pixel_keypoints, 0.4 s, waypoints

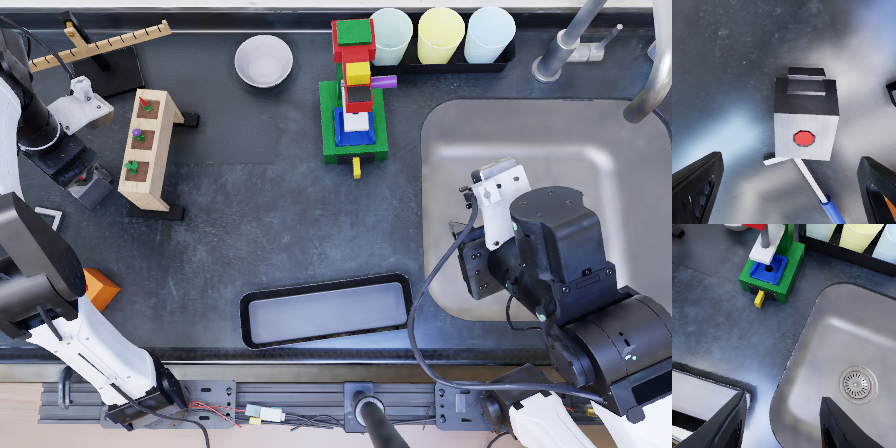R 160 0 646, -23 -36 90, 93 -36 9, 43. L -410 -93 842, -10 30 95, 77 63 -11, 79. Camera 885, 0 -24 -97

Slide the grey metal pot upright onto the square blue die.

R692567500610516500662485501 L210366531261449525219394527
